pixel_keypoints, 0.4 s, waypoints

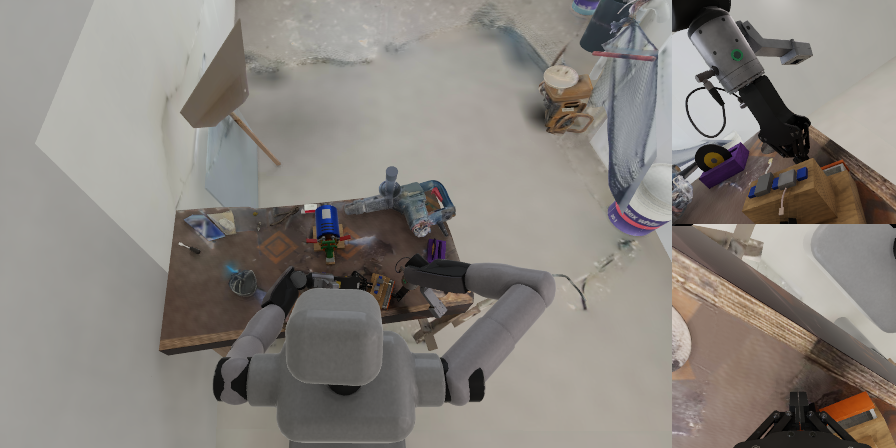R 232 259 1330, -10 47 87, -75 54 -38, 0. L 123 220 1331, 98 10 16, -11 99 3, 0. Camera 1292, -3 -52 -85

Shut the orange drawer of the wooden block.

R567588502561600504555609501 L501588500534596501534588501
